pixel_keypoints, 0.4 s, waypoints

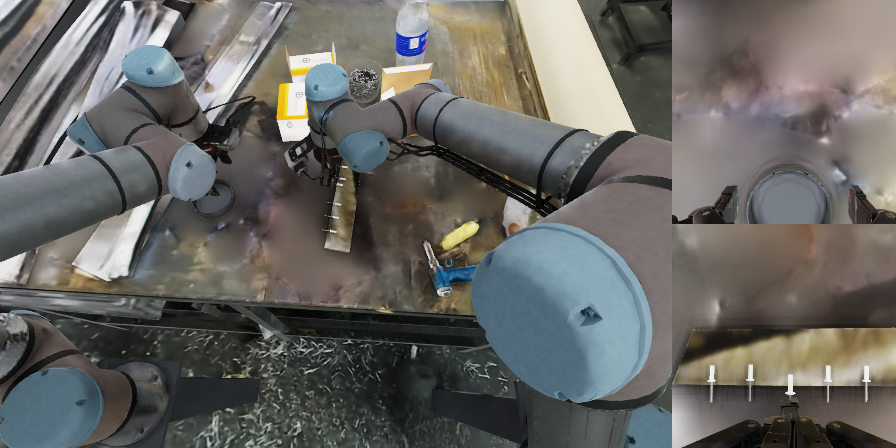R -14 -112 829, 0 43 90, -18 89 -42, 1. L -276 -108 768, 3 44 90, -18 89 -43, 88. Camera 757, -3 -44 -90

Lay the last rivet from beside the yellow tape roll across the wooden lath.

R496402533496440527496447531 L366384501378463498393404502
